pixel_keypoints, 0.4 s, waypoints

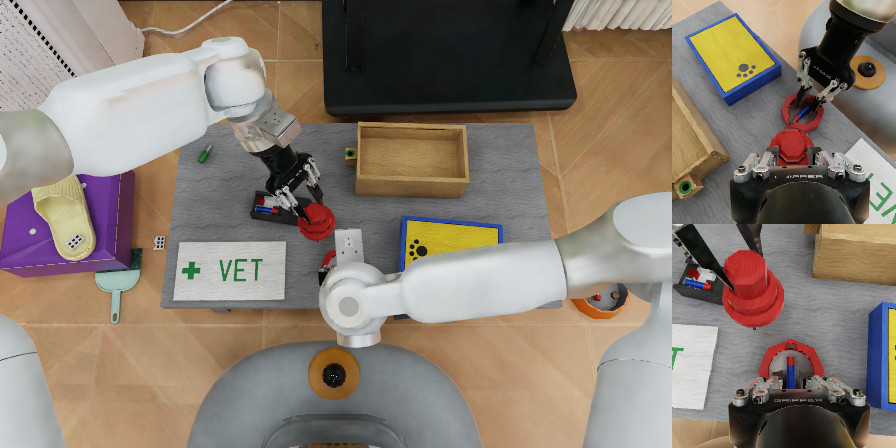R 14 85 911, -3 -5 100, 100 -7 2, 20. L -40 -22 855, 36 59 72, -65 71 -26, 36. Camera 1198, 0 -34 -94

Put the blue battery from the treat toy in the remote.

R510582515499568513515567513 L449414500475487506481475495
